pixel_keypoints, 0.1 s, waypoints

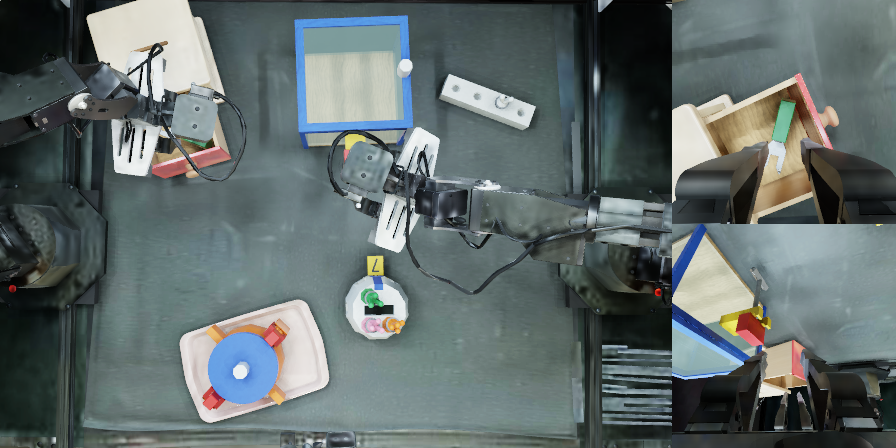R 32 -59 720, -58 -21 79, -35 94 -1, 30. L -229 -134 740, 22 3 98, -13 99 0, 23. Camera 870, 0 -5 -100

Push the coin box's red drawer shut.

R587411501525389501519438498 L279380474343396476332351469
